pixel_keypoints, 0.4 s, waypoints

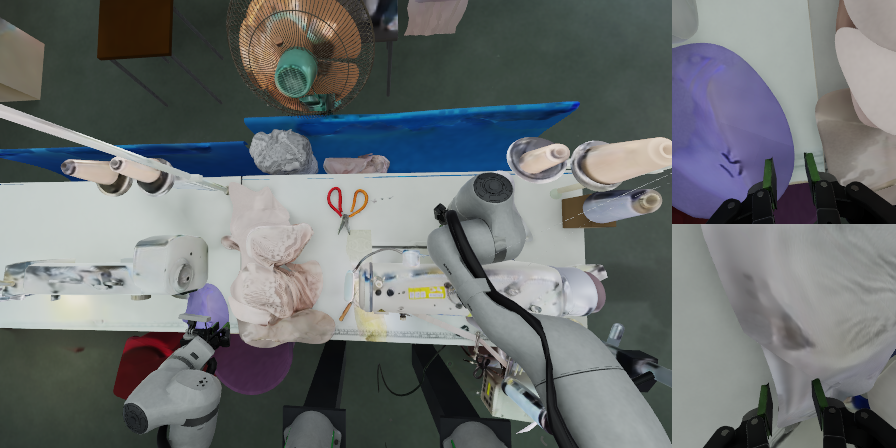R 348 17 844, 14 26 96, 67 69 -29, 40. L -371 334 884, 10 -17 98, 99 -2 -11, 31. Camera 902, -10 -5 -99

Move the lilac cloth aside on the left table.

R622493498603496500620519496 L365687500393653501380653499
